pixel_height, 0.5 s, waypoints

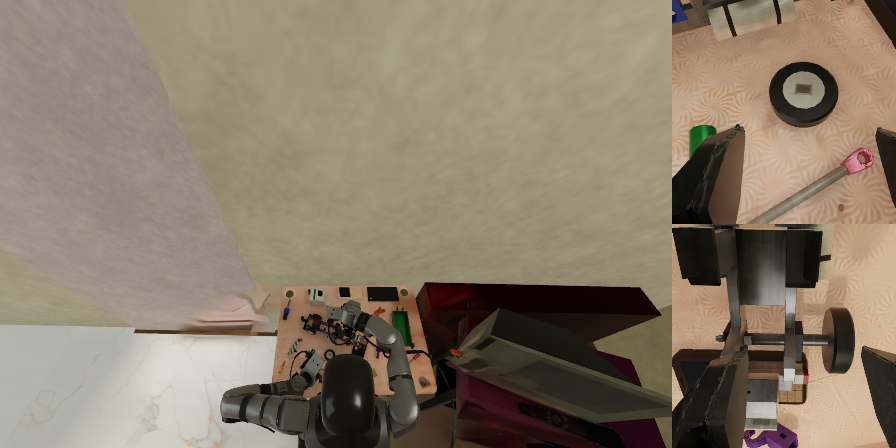R 76 1074 358, -1 100 -3, 34 3 94, 53. L -26 1106 238, 51 61 61, 77 1 -64, 61. Camera 1145, 2 77 64, 100 -2 0

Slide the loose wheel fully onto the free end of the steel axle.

R350326072502504498499 L322363039500500500501
